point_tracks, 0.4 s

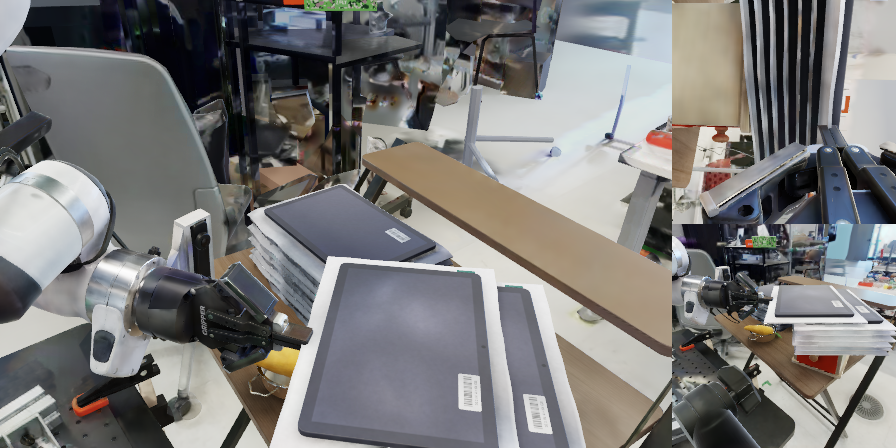R -37 114 566, 95 21 -22, 7 -85 -52, 3. Camera 572, 0 -86 -51
0: (192.3, 308.8, 0.592)
1: (298.8, 345.4, 0.572)
2: (299.5, 328.6, 0.561)

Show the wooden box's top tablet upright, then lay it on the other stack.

0: (193.2, 307.7, 0.590)
1: (300.0, 344.0, 0.569)
2: (300.7, 328.8, 0.559)
